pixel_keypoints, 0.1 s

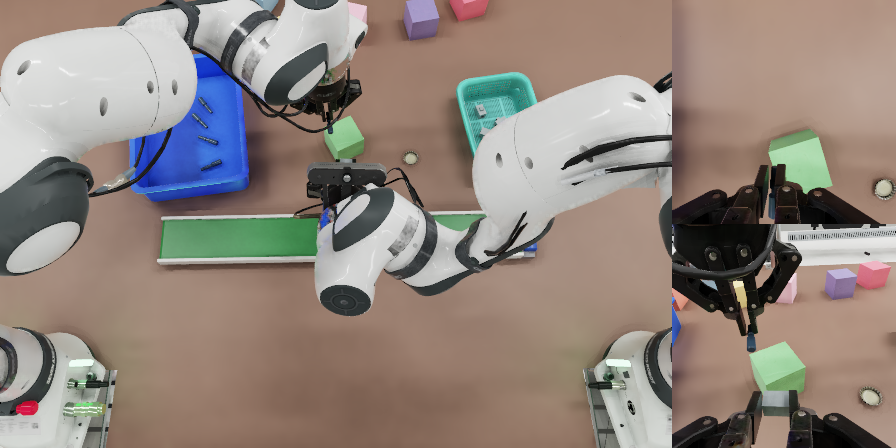R 19 -103 1019, 1 -59 80, 100 1 -1, 23. L -16 -209 1049, 3 27 96, 98 -18 2, 8. Camera 1038, -2 -34 -94

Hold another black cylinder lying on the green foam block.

R514465477506407477516407478 L510296535514343530504344531
